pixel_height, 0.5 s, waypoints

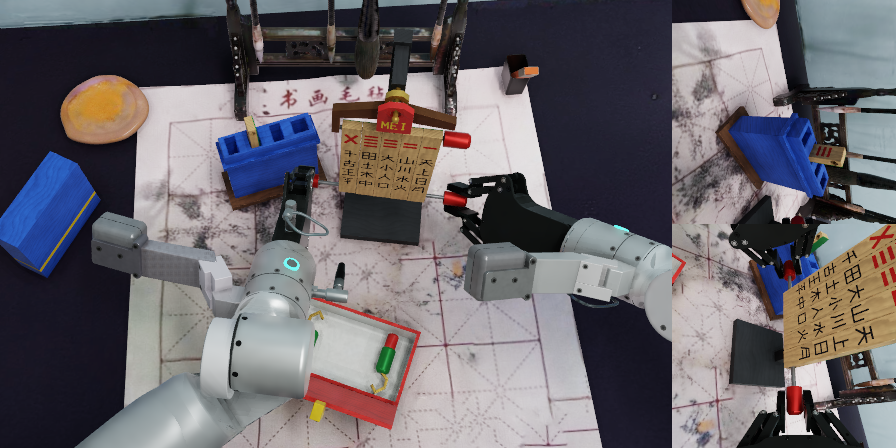R 127 710 351, -65 48 58, 10 -71 70, 15. L -32 706 368, 10 51 86, 8 -86 50, 13. Camera 808, 0 91 41, 100 0 0

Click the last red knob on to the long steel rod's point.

R458200098500500500485 L310183102500500500513
